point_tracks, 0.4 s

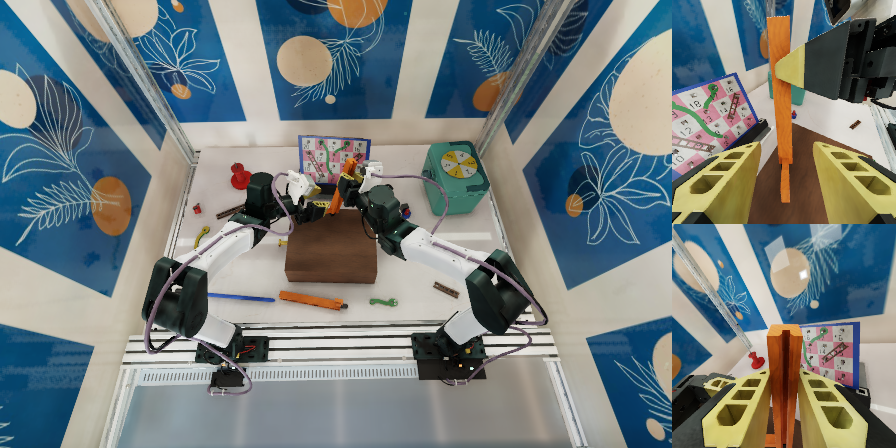R 32 -131 873, -44 -72 53, 86 -16 49, 22. L -39 -73 891, 87 -23 43, 44 74 -51, 51. Camera 973, -1 -50 -87
0: (369.6, 206.5, 0.810)
1: (341.3, 176.6, 0.863)
2: (354.1, 175.3, 0.883)
10: (281.1, 207.0, 0.840)
11: (327.3, 206.9, 0.874)
12: (316.6, 189.2, 0.909)

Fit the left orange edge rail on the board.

0: (370.3, 205.8, 0.805)
1: (345.2, 174.9, 0.862)
2: (351.4, 174.3, 0.872)
10: (282.2, 205.0, 0.840)
11: (328.4, 204.2, 0.873)
12: (317.6, 186.5, 0.907)
